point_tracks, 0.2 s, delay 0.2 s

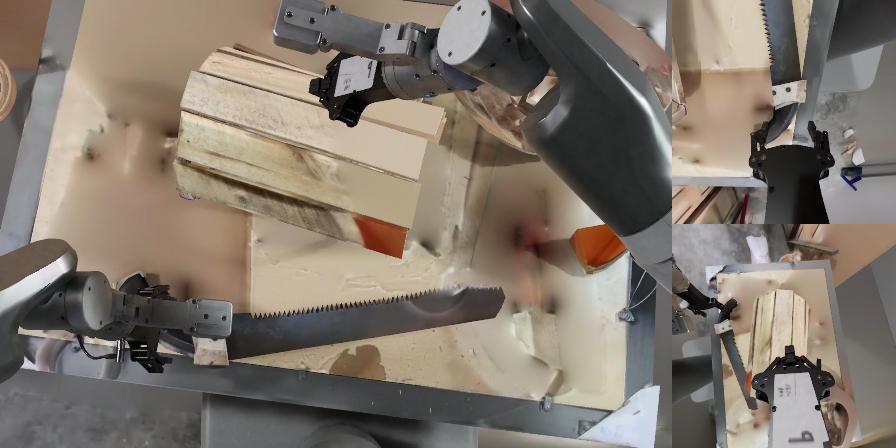R -16 -146 864, -59 -1 81, 20 -97 14, 0. L -222 136 1041, 21 24 95, -3 97 -24, 69. Camera 1132, 0 -19 -98
0: (393.5, 72.1, 0.767)
1: (319.0, 96.8, 0.863)
2: (322.8, 79.2, 0.865)
10: (121.2, 317.9, 0.927)
11: (161.3, 364.6, 1.030)
12: (166.6, 295.3, 1.051)

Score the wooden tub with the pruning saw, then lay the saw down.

0: (393.5, 72.1, 0.767)
1: (319.1, 96.8, 0.863)
2: (322.9, 79.1, 0.865)
10: (92.3, 312.8, 0.894)
11: (136.2, 361.0, 0.998)
12: (142.0, 289.2, 1.018)
